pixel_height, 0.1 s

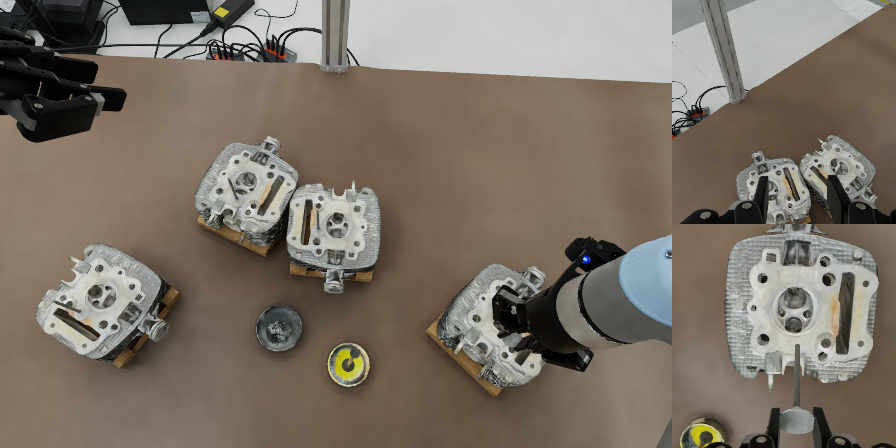R 271 620 96, -4 100 -1, 74 2 -67, 25. L -213 325 279, 49 71 51, 71 1 -70, 44. Camera 846, 3 92 40, 100 -3 0

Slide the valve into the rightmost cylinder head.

R514332212501500500475 L098086520500500500499
